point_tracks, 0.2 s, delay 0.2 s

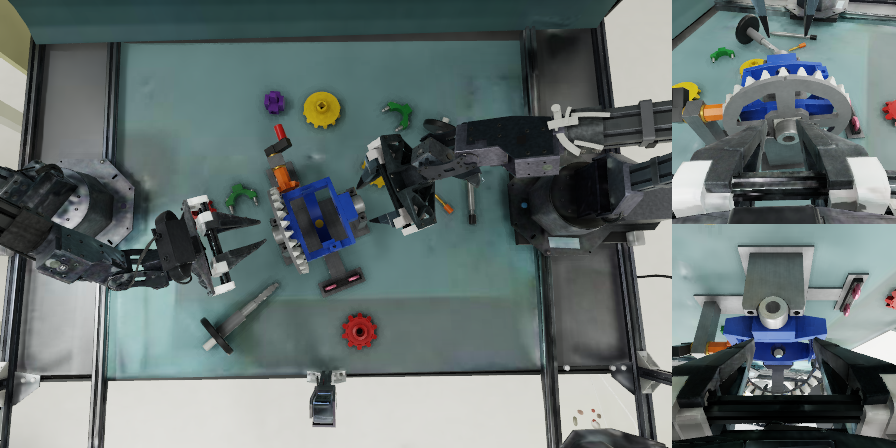R 59 -37 669, -52 30 80, 35 93 -12, 57. L -131 15 656, 87 -25 43, 33 94 -10, 27. Camera 797, 2 -16 -99
0: (420.8, 173.3, 0.573)
1: (363.2, 180.8, 0.674)
2: (379.9, 223.3, 0.665)
10: (180.5, 254.0, 0.605)
11: (260.5, 246.7, 0.654)
12: (251.6, 219.5, 0.659)

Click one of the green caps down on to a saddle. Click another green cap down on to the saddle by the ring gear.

0: (437.6, 159.9, 0.552)
1: (368.8, 170.9, 0.643)
2: (393.9, 211.5, 0.647)
10: (177.6, 253.0, 0.594)
11: (254.7, 239.2, 0.660)
12: (245.1, 211.9, 0.653)
